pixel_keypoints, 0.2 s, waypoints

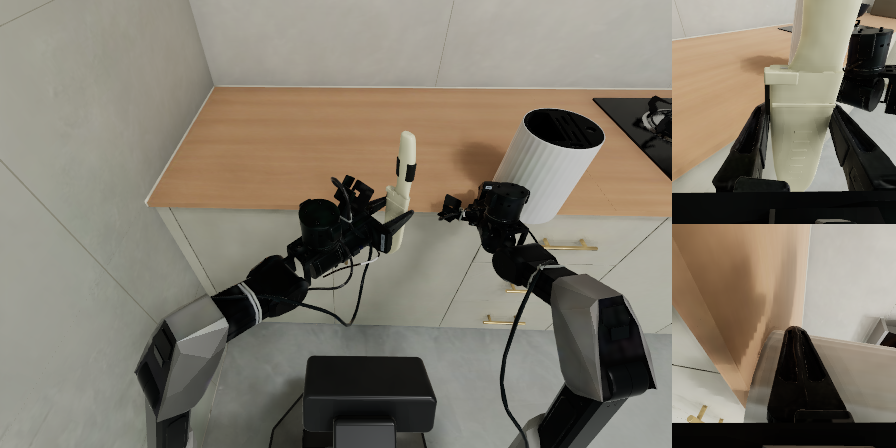R 337 -81 760, 19 -58 79, 3 -80 -60, 0. L 110 -30 593, 79 -46 41, 61 52 -60, 48. Camera 753, -1 -66 -75

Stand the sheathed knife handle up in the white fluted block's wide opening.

R654492500 L509522504565481527555469481
